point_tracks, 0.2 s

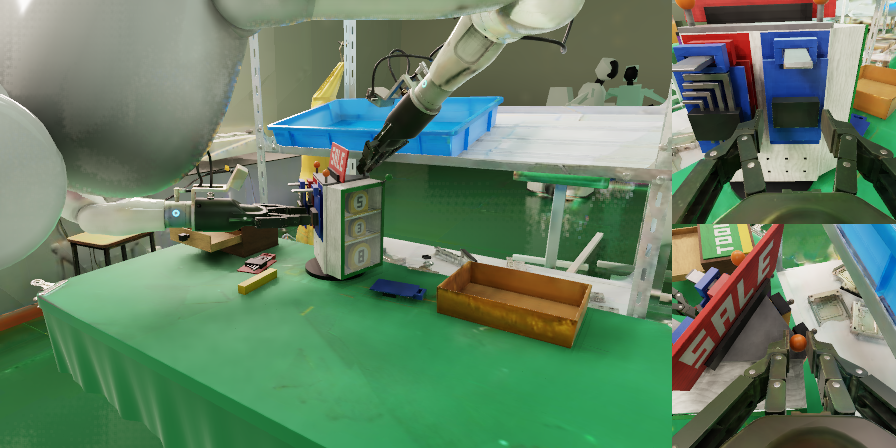R 67 -130 1061, -44 46 77, 78 -24 58, 16. L -71 -18 1029, 97 1 23, 22 29 -93, 55. Camera 422, 0 -96 -28
0: (392.9, 136.6, 0.968)
1: (359.2, 169.2, 1.050)
2: (370.7, 166.5, 1.071)
10: (250.2, 215.4, 1.001)
11: (307.2, 220.6, 0.995)
12: (302.0, 211.5, 1.064)

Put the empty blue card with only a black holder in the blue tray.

0: (393.5, 135.8, 0.969)
1: (360.2, 168.2, 1.052)
2: (371.4, 165.6, 1.072)
10: (254.2, 214.9, 1.002)
11: (311.2, 220.0, 0.995)
12: (305.8, 211.0, 1.065)
